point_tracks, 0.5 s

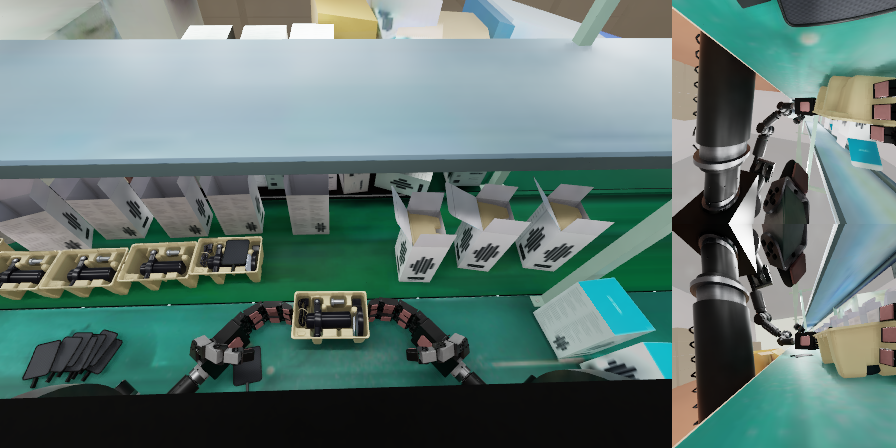R 164 325 764, -57 -72 -40, -71 20 67, 117, tips -38 85 166, 68 207 224, 67 230 195, 63 252 166. L -192 327 759, 56 -70 -44, -71 -13 -69, 117, tips -32 -92 163, 56 -215 209, 53 -234 178, 51 -256 149. Base. Camera 938, 1 -61 -79
0: (419.4, 371.2, 0.812)
1: (422.3, 350.3, 0.718)
2: (377.4, 345.6, 0.810)
3: (-0.038, 0.085, 0.166)
4: (0.068, 0.207, 0.224)
5: (0.067, 0.230, 0.195)
6: (0.063, 0.252, 0.166)
10: (242.9, 371.5, 0.811)
11: (237.4, 354.1, 0.711)
12: (284.1, 345.4, 0.806)
13: (-0.032, -0.092, 0.163)
14: (0.056, -0.215, 0.209)
15: (0.053, -0.234, 0.178)
16: (0.051, -0.256, 0.149)
base: (0.000, 0.000, 0.000)

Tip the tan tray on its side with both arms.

0: (422.9, 382.2, 0.782)
1: (426.4, 362.0, 0.687)
2: (379.2, 355.6, 0.780)
4: (0.069, 0.207, 0.224)
5: (0.069, 0.230, 0.195)
6: (0.064, 0.252, 0.166)
10: (239.6, 382.8, 0.780)
11: (233.5, 366.3, 0.680)
12: (282.6, 355.8, 0.775)
13: (-0.032, -0.093, 0.162)
14: (0.055, -0.216, 0.210)
15: (0.053, -0.235, 0.178)
16: (0.051, -0.257, 0.149)
